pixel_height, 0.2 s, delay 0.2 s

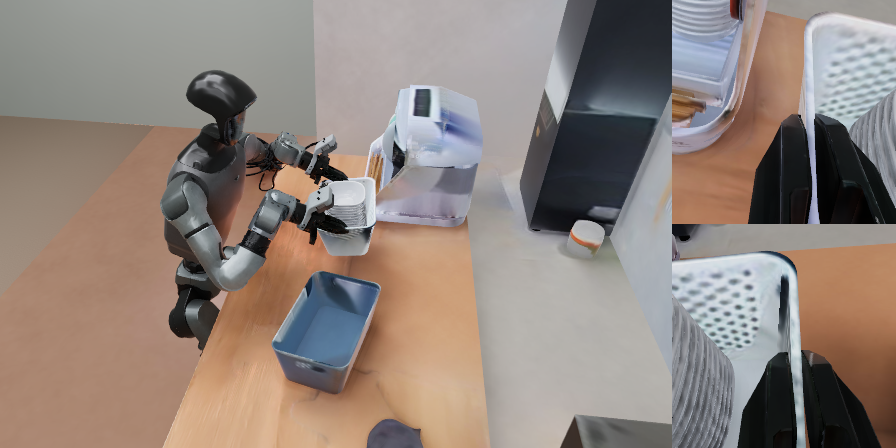R 18 734 922, 90 44 5, -3 17 -98, 4. L 26 731 1122, 89 43 -14, -7 -19 -98, 4. Camera 900, 0 61 79, 100 0 0

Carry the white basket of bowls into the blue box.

R357228216498505493496 L362181207492505496496
